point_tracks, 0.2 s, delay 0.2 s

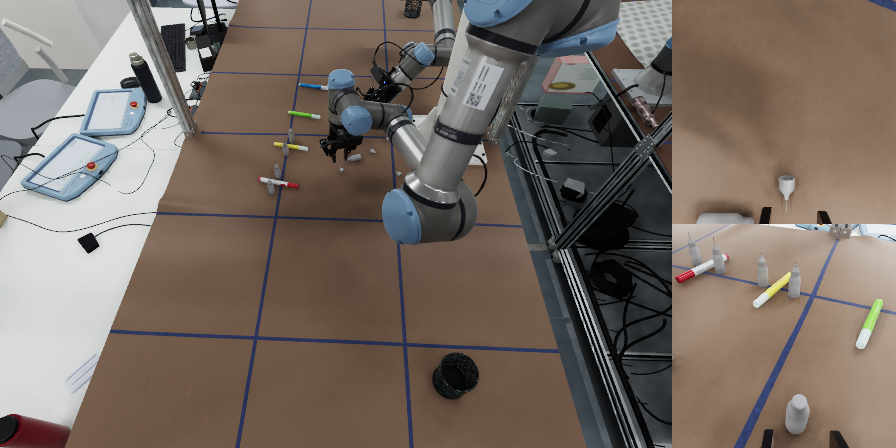R 104 -417 1454, -67 58 46, -30 -78 55, 47. L 13 -231 1313, -1 57 82, -96 24 -18, 39. Camera 1006, 0 -57 -82
0: (385.8, 92.6, 1.399)
1: (365.9, 121.2, 1.435)
2: (360.0, 110.3, 1.472)
10: (340.5, 131.1, 1.215)
11: (331.6, 159.4, 1.308)
12: (347.9, 155.9, 1.319)

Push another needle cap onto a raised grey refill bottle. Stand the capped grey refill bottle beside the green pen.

0: (385.7, 92.6, 1.399)
1: (365.9, 121.2, 1.435)
2: (360.0, 110.3, 1.473)
10: (341.6, 131.8, 1.215)
11: (332.9, 160.4, 1.308)
12: (349.1, 156.6, 1.319)
